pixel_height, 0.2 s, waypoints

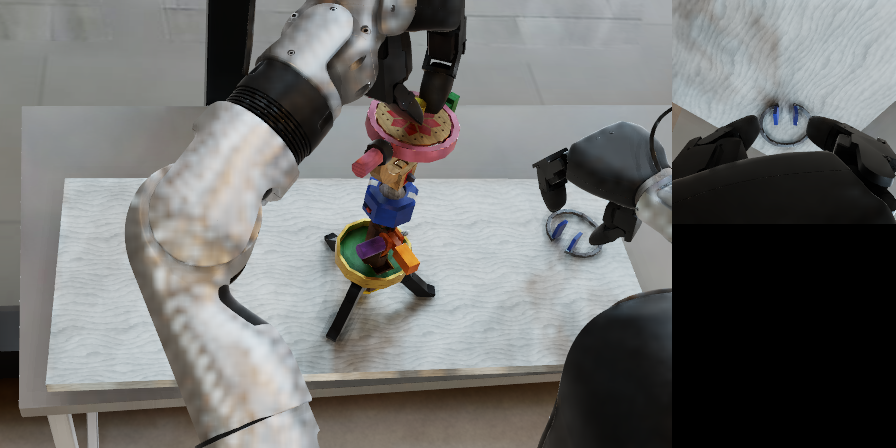R 347 673 569, 1 100 -2, -68 2 73, 41, tips -22 74 125, -21 123 117, -53 60 56. L 131 475 501, 18 95 -24, 62 8 78, 12, tips 1 73 125, 0 91 128, 42 40 58. Camera 780, 11 78 62, 99 -14 0

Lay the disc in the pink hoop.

R577219107500500500496t500500500i500500500m500500500 L417114300500500499488t500500500i500500500
